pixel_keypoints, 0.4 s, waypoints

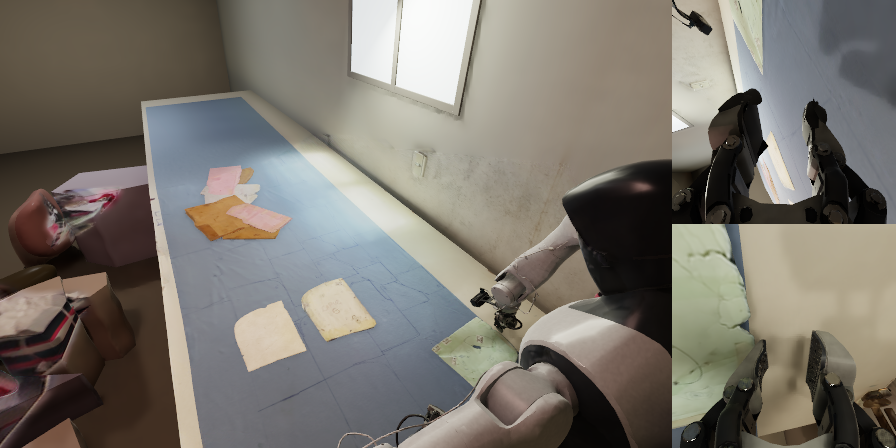R 637 392 1329, 21 72 66, 80 -52 31, 35. L 288 553 998, 51 -3 86, -26 95 19, 33. Camera 1077, 0 -83 -55

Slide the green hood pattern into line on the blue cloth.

R669628498660663497671647499 L588823500597802501603774499
